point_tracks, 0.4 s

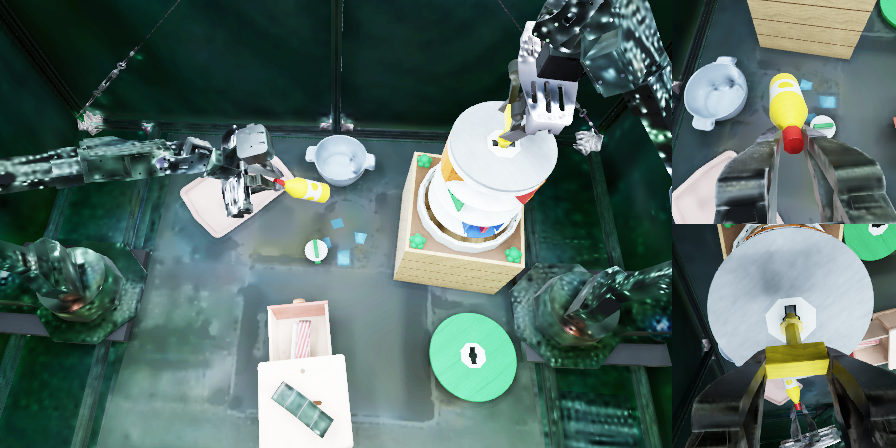R 239 -137 617, 1 42 91, -11 90 -42, 42. L -104 -72 813, 74 13 66, 14 93 -34, 15. Camera 927, 1 -41 -91
0: (552.2, 54.3, 0.508)
1: (513.4, 103.3, 0.630)
2: (515.8, 141.2, 0.604)
10: (215.0, 169.1, 0.734)
11: (278.0, 192.3, 0.807)
12: (276.1, 174.2, 0.819)

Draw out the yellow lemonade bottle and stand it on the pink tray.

0: (552.1, 54.4, 0.508)
1: (514.2, 116.0, 0.621)
2: (515.0, 128.1, 0.613)
10: (212.9, 147.0, 0.753)
11: (264.9, 175.7, 0.843)
12: (264.6, 166.0, 0.849)
